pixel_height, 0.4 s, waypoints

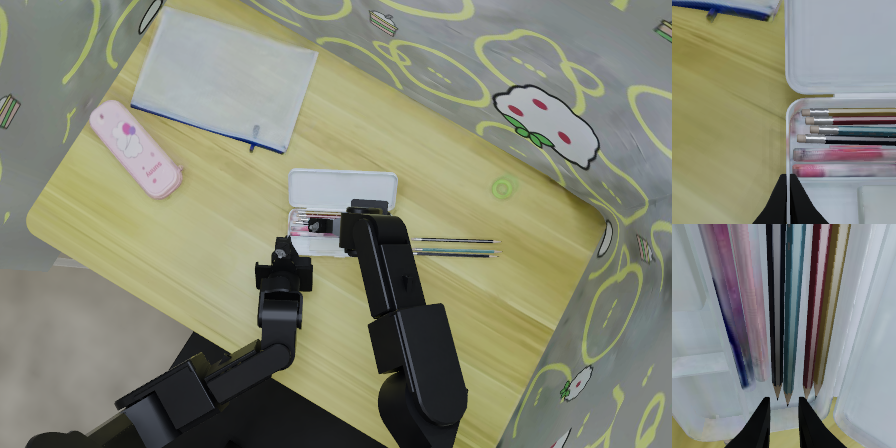R 77 1249 120, 25 96 12, 6 -14 99, 16. L -90 1254 92, 2 60 80, 100 2 -4, 2. Camera 1278, 0 99 10, 100 0 0

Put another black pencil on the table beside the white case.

R375229026500500500502 L287243022499500500498
